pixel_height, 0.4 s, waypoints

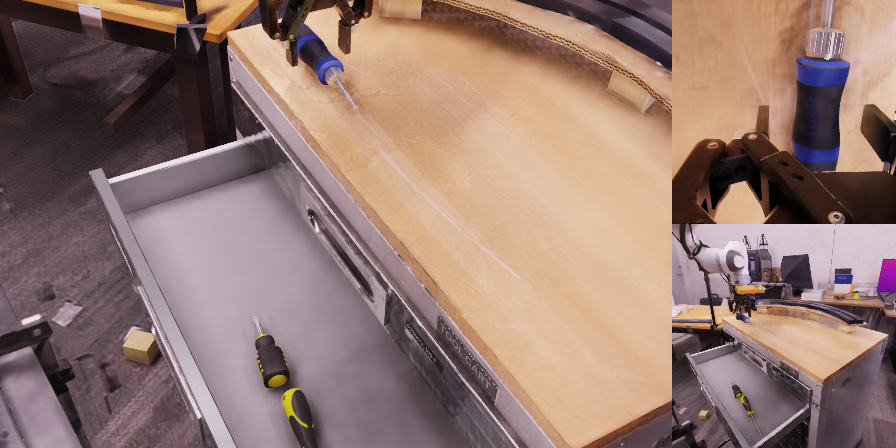R -22 516 863, -1 100 0, -90 -1 -44, 68. Camera 539, 0 68 73, 100 0 0

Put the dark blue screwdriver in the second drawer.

R323058013500502500456
